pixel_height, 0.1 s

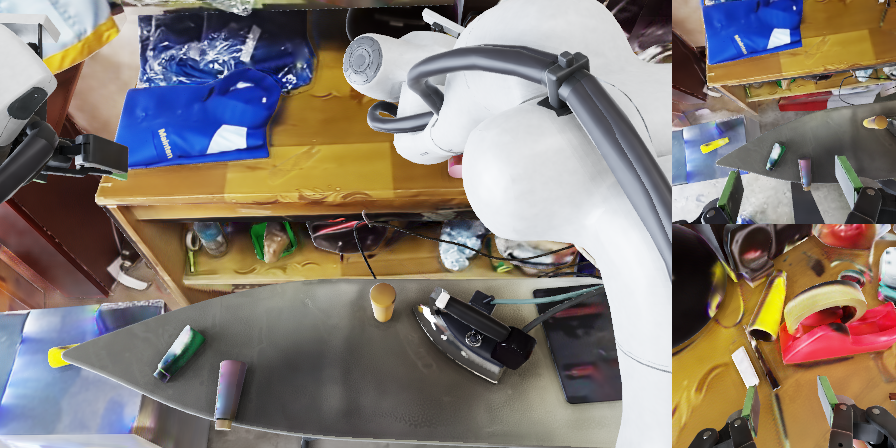R 143 758 776, 42 73 54, 79 -1 -61, 60. L -314 447 364, 3 89 46, 100 -2 -3, 88. Camera 845, -6 84 53, 100 8 0

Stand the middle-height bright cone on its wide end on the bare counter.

R427086061522509481499
